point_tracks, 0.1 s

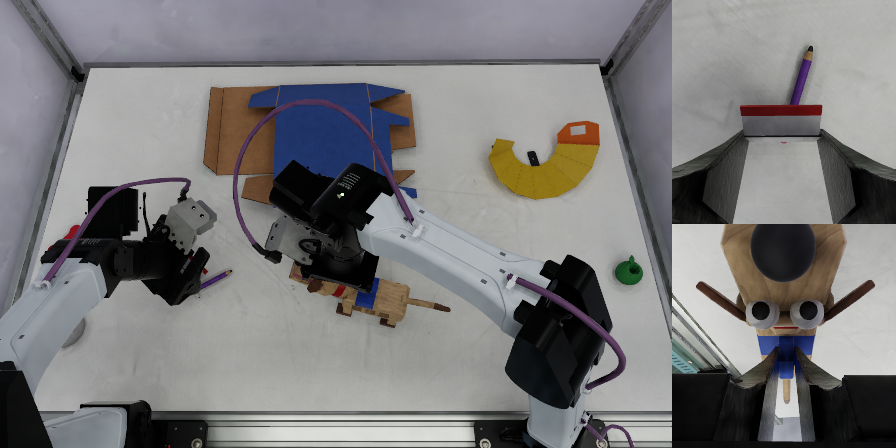R 37 89 771, -6 43 90, 25 -87 43, 12. L -251 86 862, 41 4 91, 72 60 -35, 55. Camera 869, -1 -42 -91
0: (369.7, 253.1, 0.663)
1: (357.9, 293.2, 0.764)
2: (362.7, 273.8, 0.777)
10: (131.4, 278.9, 0.753)
11: (200.6, 289.3, 0.849)
12: (173.3, 260.9, 0.876)

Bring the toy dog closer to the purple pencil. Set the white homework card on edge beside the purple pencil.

0: (345.2, 266.8, 0.657)
1: (338.7, 298.6, 0.763)
2: (345.2, 287.3, 0.770)
10: (115.7, 274.6, 0.771)
11: (191.3, 265.8, 0.856)
12: (168.3, 240.5, 0.876)
